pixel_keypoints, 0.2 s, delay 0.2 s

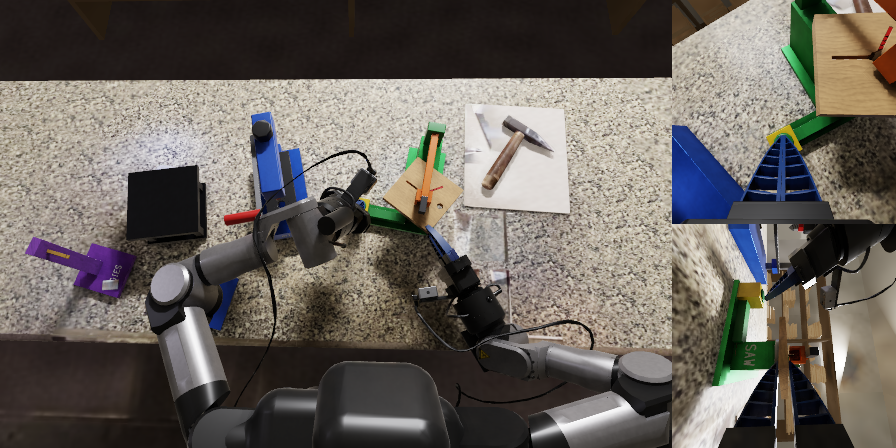R 214 16 1004, -49 -83 27, -4 -28 -96, 14. L 56 -47 1063, 39 -22 89, 79 58 -20, 0. Camera 1083, -4 -28 -96

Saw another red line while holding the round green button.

R624585497593519490594515504 L504487504525476504519469504
